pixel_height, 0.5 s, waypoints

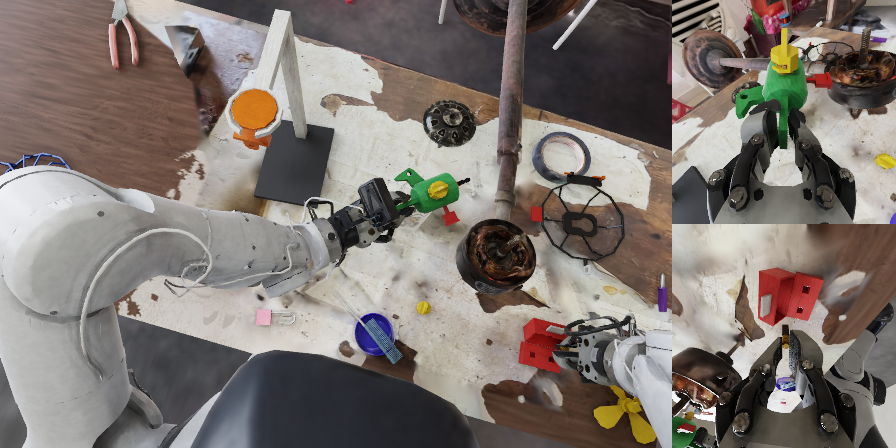R 415 715 -29, 3 100 9, -6 9 -99, 7. L 123 644 218, 87 20 45, 42 17 -89, 9. Camera 833, 0 96 27, 100 0 0

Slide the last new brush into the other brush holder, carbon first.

R567332179513476495493 L402205188472496491491
